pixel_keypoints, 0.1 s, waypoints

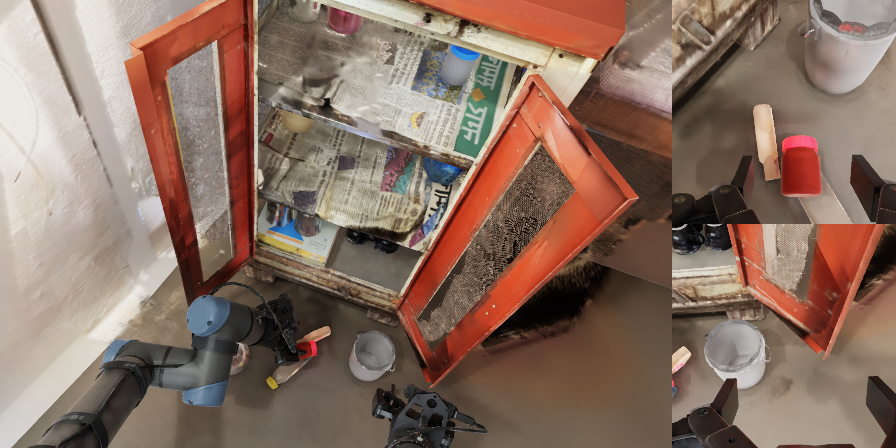R 149 334 962, 18 -12 98, 91 39 -12, 87. L -87 265 1168, 50 32 80, 26 83 -50, 66. Camera 1254, 13 -54 -83

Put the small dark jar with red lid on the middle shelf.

R614824435577759443636792448 L433659501467695503460647500
